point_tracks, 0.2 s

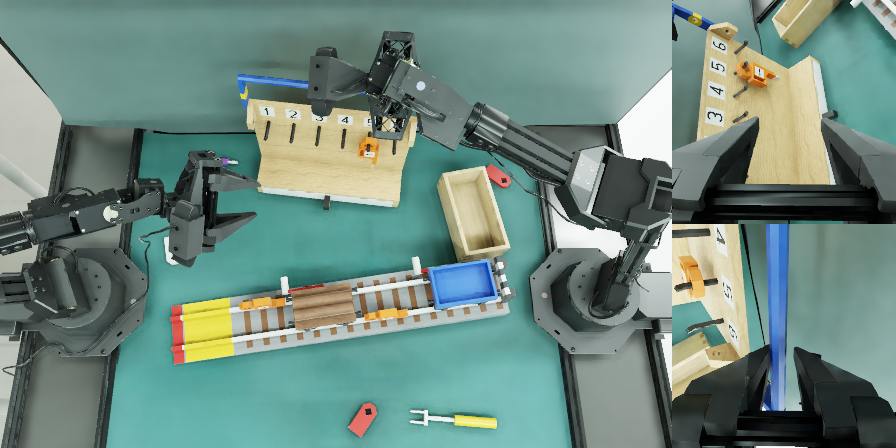R 86 -213 852, 5 -19 98, 10 -98 -20, 15. L -133 -38 836, 86 -6 51, -18 90 41, 46. Camera 1035, 1 -33 -94
0: (394.5, 86.7, 0.734)
1: (388.5, 102.6, 0.855)
2: (391.1, 80.0, 0.849)
10: (174.4, 203.5, 0.774)
11: (249.3, 218.9, 0.849)
12: (254.0, 180.7, 0.823)

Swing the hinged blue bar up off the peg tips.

0: (394.5, 87.0, 0.733)
1: (387.8, 108.6, 0.856)
2: (391.7, 74.1, 0.845)
10: (186.0, 197.7, 0.784)
11: (254.4, 218.2, 0.867)
12: (264.5, 181.8, 0.839)
